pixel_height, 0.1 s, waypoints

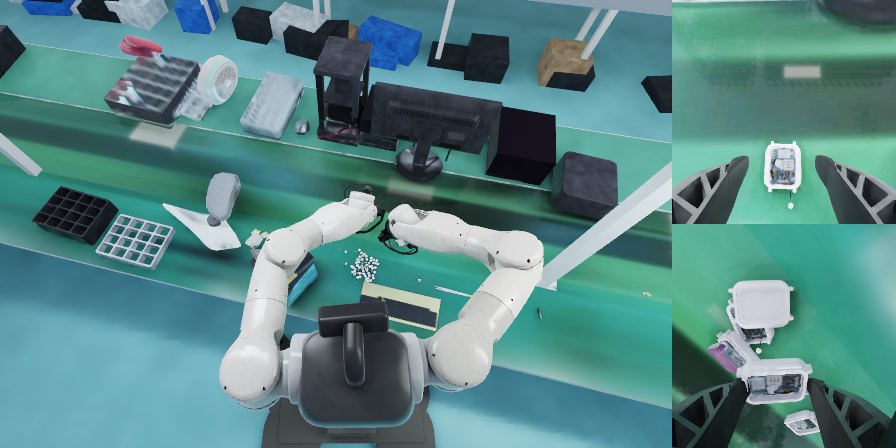R 172 1142 631, -3 90 43, -83 22 -52, 44. L 82 1148 718, 16 82 54, 96 0 -28, 51. Camera 1211, -2 87 49, 100 2 0

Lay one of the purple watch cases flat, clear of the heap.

R428228047494558529489 L365208064500500498501
